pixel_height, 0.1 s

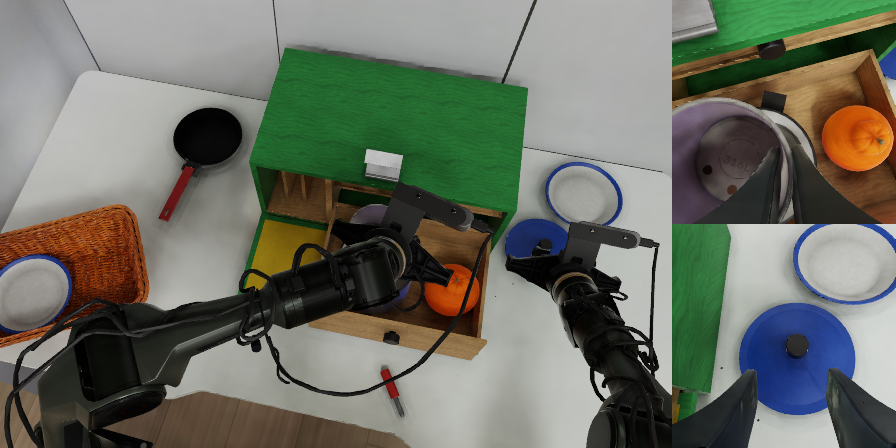R 347 886 359, 14 72 68, 98 2 -22, 43. L 90 766 330, 27 82 51, 89 -1 -46, 6. Camera 990, 0 91 42, 100 0 0

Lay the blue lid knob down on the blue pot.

R554255095501495499499 L401244224500500501494
